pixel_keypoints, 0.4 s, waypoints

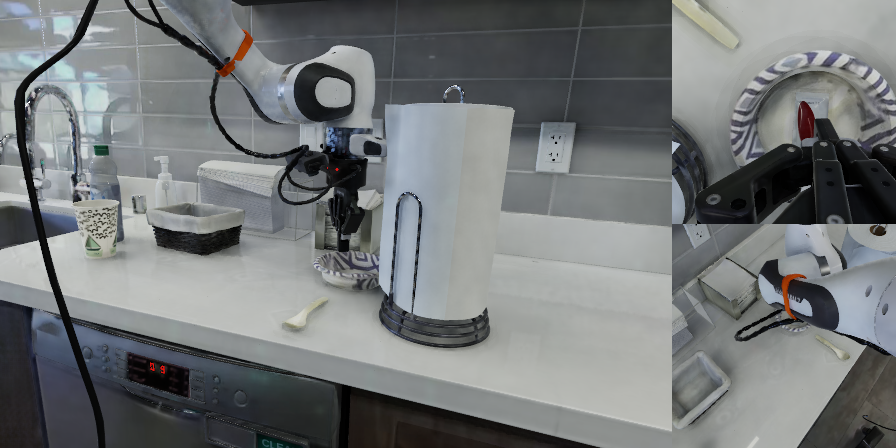R 14 41 770, -4 97 23, -33 -23 91, 1. Camera 290, 3 -97 -23

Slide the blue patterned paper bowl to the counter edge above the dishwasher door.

R496471502495565506492561499
